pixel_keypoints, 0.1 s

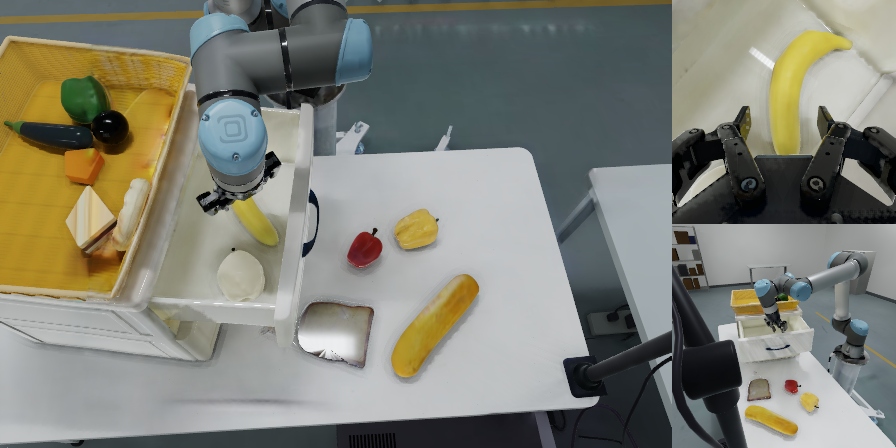R -164 -51 841, -16 17 97, 81 -53 23, 65. Camera 967, 0 -47 -88

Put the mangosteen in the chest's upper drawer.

R402384401379450408425400419
